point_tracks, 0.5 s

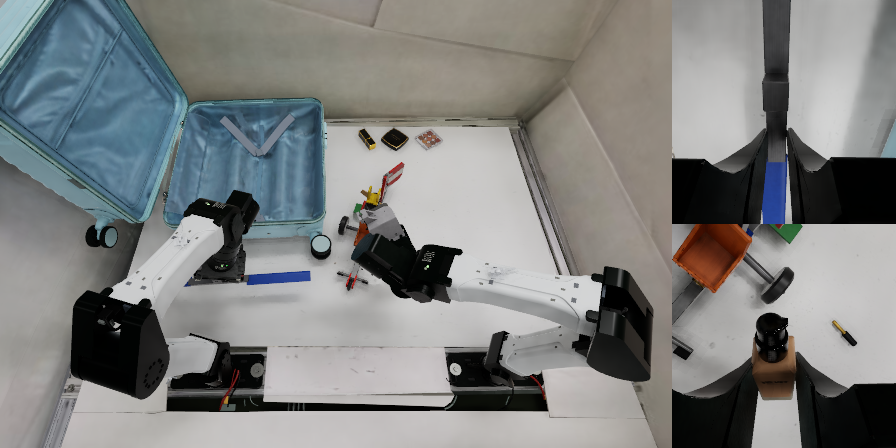R 139 69 794, 1 -33 94, 88 -45 -16, 28. L -237 122 812, -36 49 80, -7 -86 50, 16. Camera 850, -1 -51 -86
0: (407.5, 280.0, 0.680)
1: (388.1, 259.0, 0.798)
2: (407.4, 249.8, 0.790)
10: (240.7, 255.1, 0.716)
11: (234.1, 269.5, 0.821)
12: (232.9, 284.1, 0.803)

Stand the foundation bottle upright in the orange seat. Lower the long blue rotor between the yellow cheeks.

0: (377.0, 272.5, 0.709)
1: (376.5, 233.0, 0.800)
2: (385.3, 232.7, 0.796)
10: (240.9, 255.2, 0.716)
11: (234.0, 272.7, 0.817)
12: (233.3, 280.8, 0.807)
